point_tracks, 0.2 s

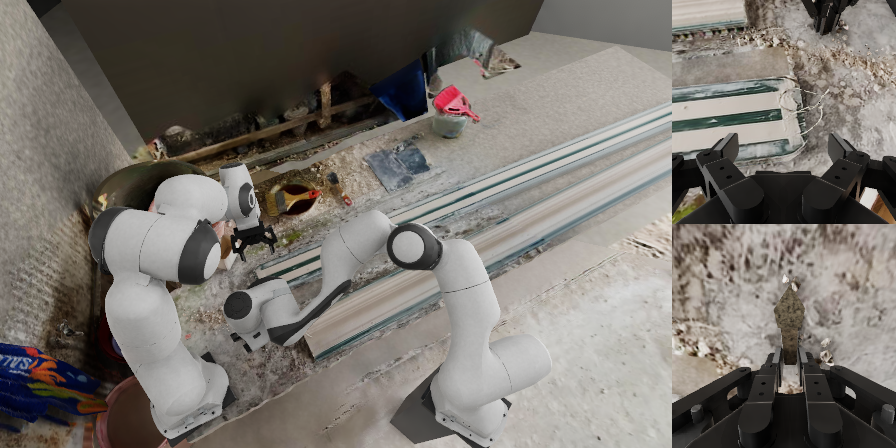R -266 342 1197, -9 44 89, -80 51 -33, 14. L -260 106 1248, 13 84 53, -95 25 -17, 85. Camera 1215, 0 -54 -84
0: (248.7, 322.8, 1.090)
1: (257.9, 327.3, 1.203)
2: (248.6, 333.7, 1.192)
10: (249.5, 225.7, 1.185)
11: (242.9, 260.0, 1.239)
12: (273.8, 251.6, 1.257)

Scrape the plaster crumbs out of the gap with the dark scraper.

0: (254.4, 320.0, 1.098)
1: (261.7, 326.9, 1.208)
2: (256.2, 330.6, 1.201)
10: (249.5, 225.8, 1.185)
11: (242.9, 260.0, 1.239)
12: (273.8, 251.6, 1.257)
